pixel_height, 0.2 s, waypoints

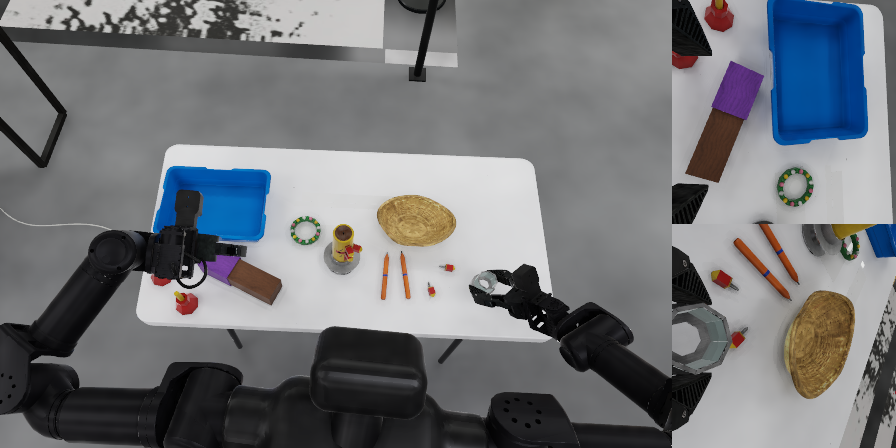R 412 1197 412, -43 71 56, 80 1 60, 64. L -268 1011 429, 4 93 37, 99 0 -11, 108. Camera 1298, 1 90 44, 100 -1 0

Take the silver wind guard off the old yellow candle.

R485286086500498500486 L217248287500500500500
